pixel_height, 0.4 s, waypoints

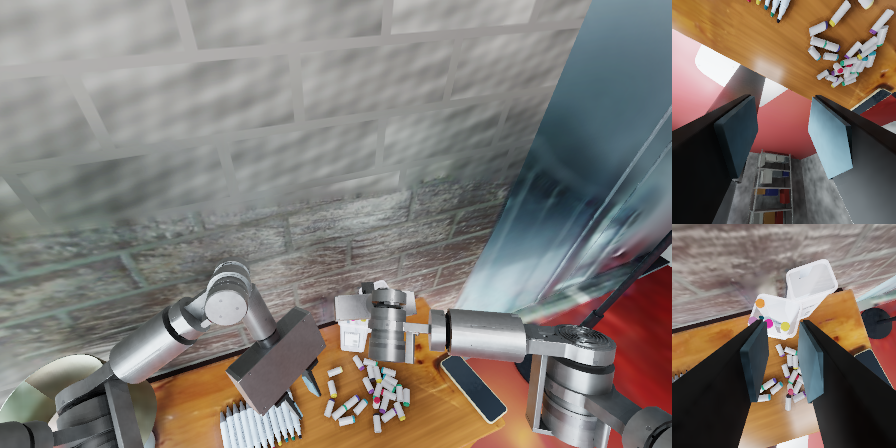R 69 640 424, -3 87 50, 100 -1 8, 23. L -59 618 225, 33 90 -27, 64 0 77, 40. Base. Camera 879, 0 66 75, 100 0 0

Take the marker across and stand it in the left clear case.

R367313253500499500499 L304399261500500500501 B500500500
